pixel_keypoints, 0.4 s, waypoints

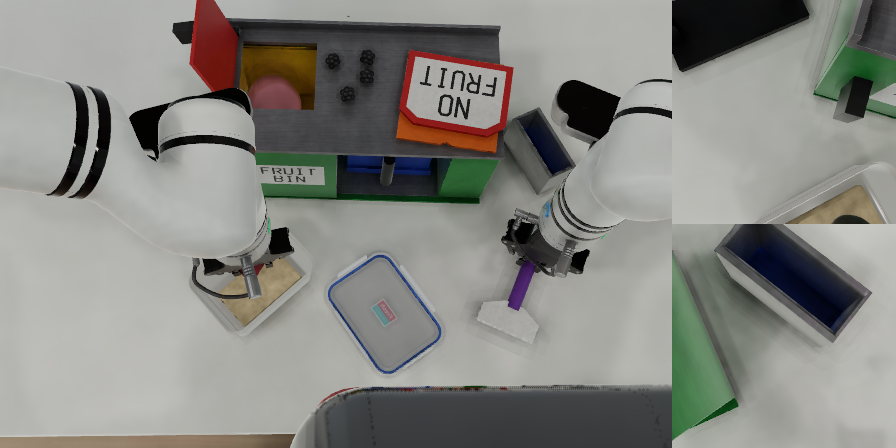R 218 39 786, 1 29 96, 91 39 -13, 14. L -88 39 731, -3 23 97, 96 -25 9, 29. Camera 791, 0 -32 -95

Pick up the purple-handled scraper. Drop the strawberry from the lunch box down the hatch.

R730501487687541488708555490 L413348416446387432402404435
